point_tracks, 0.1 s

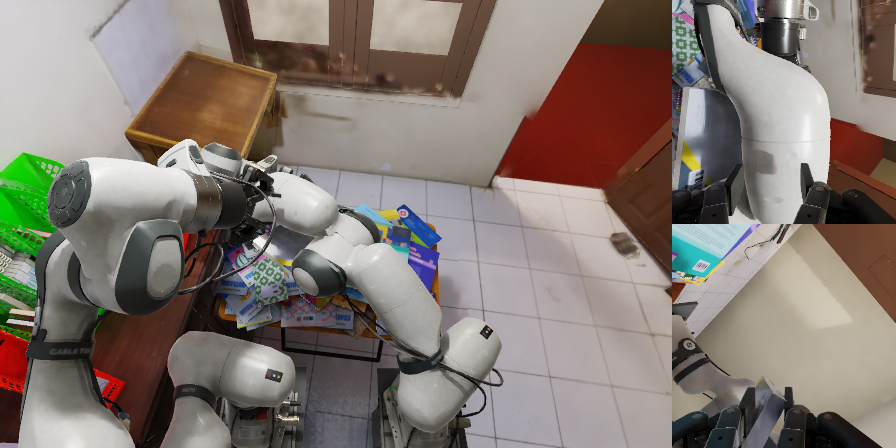R -35 -42 952, 92 39 -8, 37 -92 -15, 29. L -125 -31 673, 41 -1 91, 35 -92 -16, 52. Camera 1129, 1 -55 -83
0: (282.7, 191.6, 0.961)
1: (319.8, 216.8, 0.955)
2: (326.4, 200.1, 0.948)
10: (227.2, 205.1, 0.563)
11: (276.6, 190.1, 0.667)
12: (264.7, 225.2, 0.678)

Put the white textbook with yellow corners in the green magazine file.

0: (282.9, 191.5, 0.958)
1: (322.1, 211.6, 0.949)
2: (324.9, 204.7, 0.946)
10: (226.9, 205.1, 0.563)
11: (276.4, 190.1, 0.667)
12: (264.5, 225.1, 0.679)
